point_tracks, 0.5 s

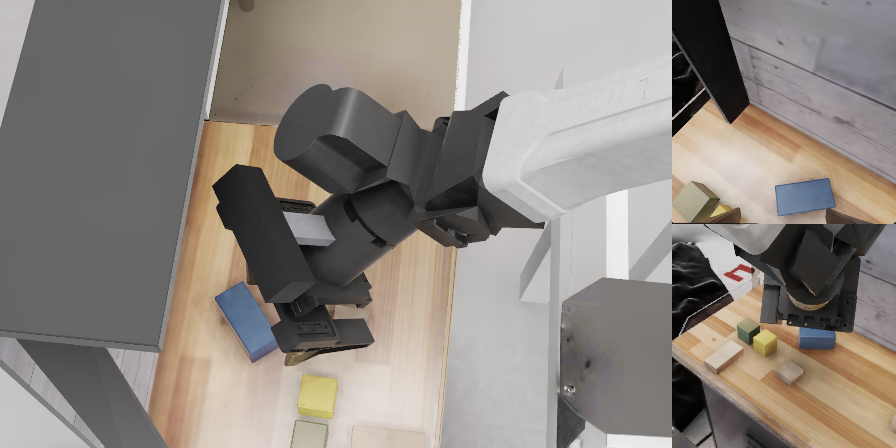R -45 73 807, -69 56 47, -42 -83 37, 73. Camera 831, 0 -40 -92
0: (386.1, 233.2, 0.751)
1: (303.2, 366.9, 0.790)
2: (256.9, 266.8, 0.825)

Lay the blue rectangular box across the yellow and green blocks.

0: (361.7, 204.9, 0.758)
1: (291.8, 347.5, 0.793)
2: (231.8, 252.9, 0.823)
